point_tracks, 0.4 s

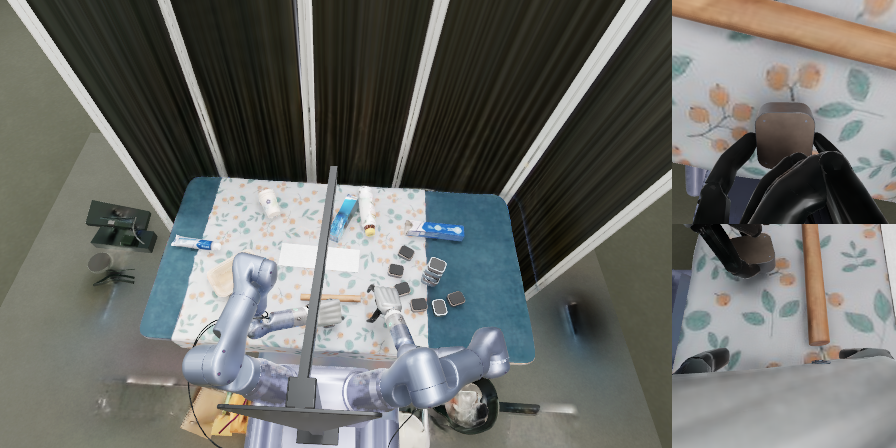R 116 281 1304, -65 36 67, 5 -86 51, 94, tips -17 69 139, -23 150 141, -30 80 93, -38 85 71, -52 85 59. L -28 323 1306, 2 63 77, 98 -16 11, 46, tips 23 89 122, 42 128 137, 34 78 80, 43 82 63, 56 84 49. Camera 1329, 1 -52 -86
0: (396.2, 297.7, 1.223)
1: (369.8, 322.4, 1.275)
2: (369.8, 290.2, 1.333)
3: (-0.017, 0.069, 0.139)
4: (-0.023, 0.150, 0.141)
5: (-0.030, 0.080, 0.093)
6: (-0.038, 0.085, 0.071)
7: (-0.052, 0.085, 0.059)
10: (326.4, 301.5, 1.213)
11: (337.1, 316.3, 1.310)
12: (318.3, 319.9, 1.303)
13: (0.023, 0.089, 0.122)
14: (0.042, 0.128, 0.137)
15: (0.034, 0.078, 0.080)
16: (0.043, 0.082, 0.063)
17: (0.056, 0.084, 0.049)

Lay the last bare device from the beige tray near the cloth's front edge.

0: (396.2, 297.7, 1.223)
1: (369.8, 323.3, 1.273)
2: (369.8, 289.4, 1.334)
10: (330.6, 304.7, 1.221)
11: (338.6, 320.2, 1.315)
12: (323.9, 322.0, 1.311)
13: (0.023, 0.088, 0.122)
